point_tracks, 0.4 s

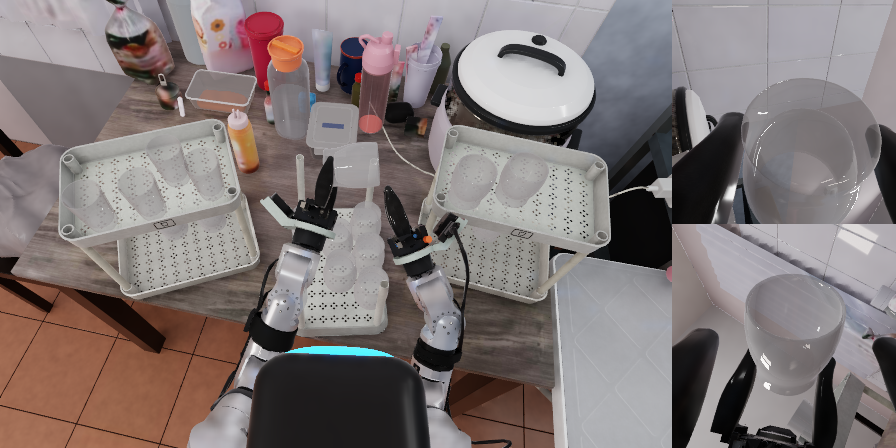R 82 -45 676, -40 -92 -2, 8 -6 99, 77. L -7 -86 682, 30 -95 10, -8 -13 -99, 59. Camera 907, 2 -51 -86
0: (419.4, 265.4, 0.678)
1: (389.9, 194.6, 0.628)
2: (387.6, 195.3, 0.724)
10: (308.1, 242.0, 0.670)
11: (329.2, 162.5, 0.643)
12: (333.8, 175.3, 0.721)

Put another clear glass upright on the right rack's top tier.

0: (417.0, 258.6, 0.678)
1: (386.3, 188.0, 0.626)
2: (383.9, 189.3, 0.724)
10: (309.3, 242.0, 0.668)
11: (331.0, 163.6, 0.648)
12: (334.7, 173.9, 0.711)
